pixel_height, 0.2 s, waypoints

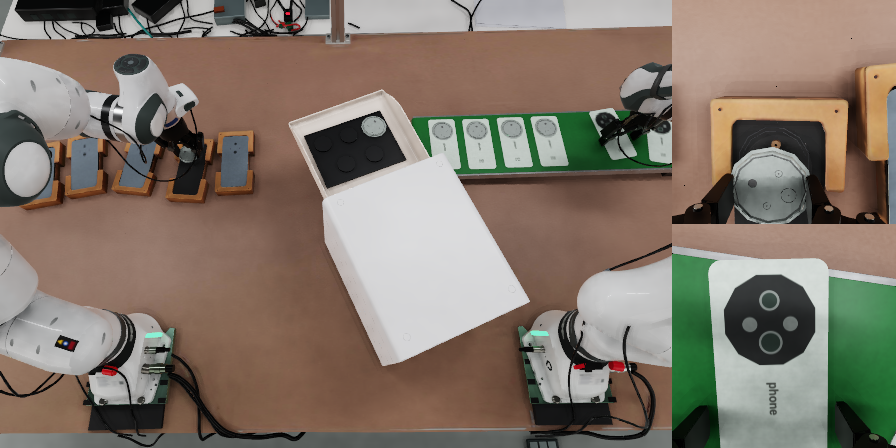R 778 999 619, 0 100 0, 98 0 18, 89. L -442 995 591, -2 100 0, 100 2 -6, 54. Camera 1047, -2 94 35, 100 2 0

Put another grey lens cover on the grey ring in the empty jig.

R616141047500500500501 L190150050500500498489
